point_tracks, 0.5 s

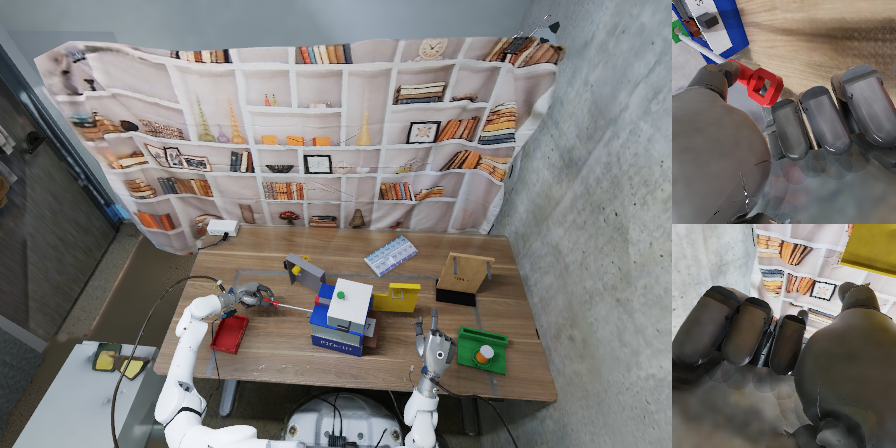R 292 294 1113, 13 -58 80, -57 62 54, 40, tips -58 -132 239, -56 -182 239, -21 -135 138, -1 -137 134, 13 -143 127. L -243 303 1343, 82 55 16, -2 -24 97, 13, tips -59 154 214, -60 178 215, -33 154 123, -15 157 118, 1 164 112. Camera 1343, -1 -64 -77
0: (431.2, 349.4, 1.017)
1: (434.6, 312.0, 1.097)
2: (421.1, 321.0, 1.129)
3: (-0.058, -0.132, 0.239)
4: (-0.056, -0.182, 0.239)
5: (-0.021, -0.135, 0.138)
6: (-0.001, -0.137, 0.134)
7: (0.013, -0.143, 0.127)
10: (245.9, 286.7, 1.324)
11: (273.4, 301.0, 1.359)
12: (272.1, 305.0, 1.327)
13: (-0.059, 0.154, 0.214)
14: (-0.060, 0.178, 0.215)
15: (-0.033, 0.154, 0.123)
16: (-0.015, 0.157, 0.118)
17: (0.001, 0.164, 0.112)

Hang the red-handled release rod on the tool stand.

0: (398.9, 331.2, 1.005)
1: (404.0, 291.0, 1.064)
2: (396.6, 298.8, 1.104)
3: (-0.056, -0.134, 0.238)
4: (-0.054, -0.179, 0.238)
10: (237.6, 270.9, 1.258)
11: (267.1, 285.4, 1.294)
12: (266.3, 288.1, 1.275)
13: (-0.059, 0.153, 0.215)
14: (-0.060, 0.177, 0.215)
